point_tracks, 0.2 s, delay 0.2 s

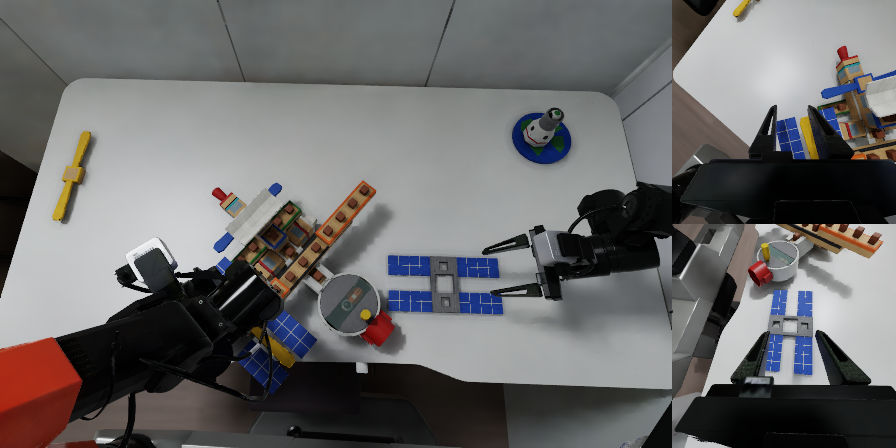R 251 75 606, -84 22 49, -6 -94 32, 58. L -226 84 566, -46 -29 84, 81 -53 26, 39. Camera 690, 0 -32 -95
0: (582.3, 257.6, 0.547)
1: (499.5, 296.1, 0.593)
2: (489.8, 247.6, 0.619)
10: (195.5, 321.7, 0.465)
11: (201.1, 269.9, 0.574)
12: (164.4, 292.7, 0.558)

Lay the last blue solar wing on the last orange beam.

0: (580.3, 254.7, 0.591)
1: (500.0, 284.9, 0.636)
2: (494.9, 240.0, 0.662)
10: (89.9, 296.8, 0.478)
11: (131.7, 245.9, 0.588)
12: (91.2, 261.3, 0.579)
